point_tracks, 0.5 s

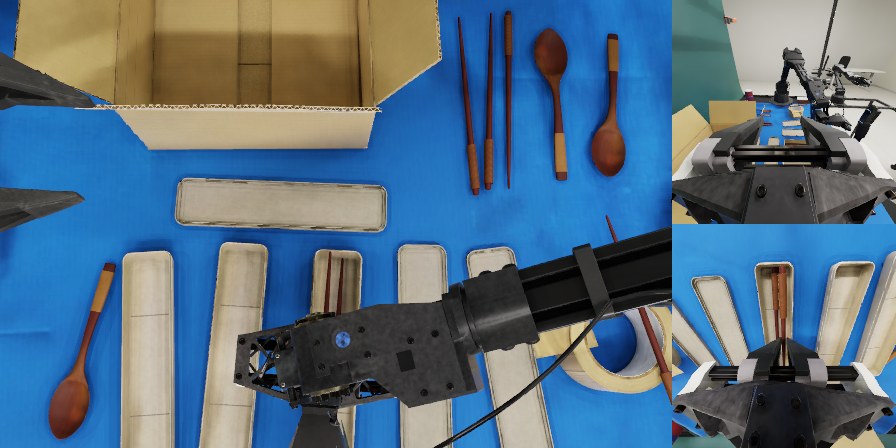R -14 145 621, -3 28 96, -100 -7 -1, 4. L -174 -50 399, 100 3 3, -2 97 -25, 61. Camera 681, 2 -21 -98
0: (323.2, 361.0, 0.506)
1: (334.2, 369.4, 0.621)
2: (310.3, 367.7, 0.621)
10: (-123.1, 140.4, 0.396)
11: (58.2, 206.7, 0.389)
12: (74.4, 89.5, 0.409)

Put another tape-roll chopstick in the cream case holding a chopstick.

0: (325.2, 369.0, 0.526)
1: (336.4, 367.0, 0.643)
2: (317.2, 366.0, 0.644)
10: (-122.8, 140.5, 0.396)
11: (58.4, 206.7, 0.389)
12: (74.8, 89.7, 0.409)
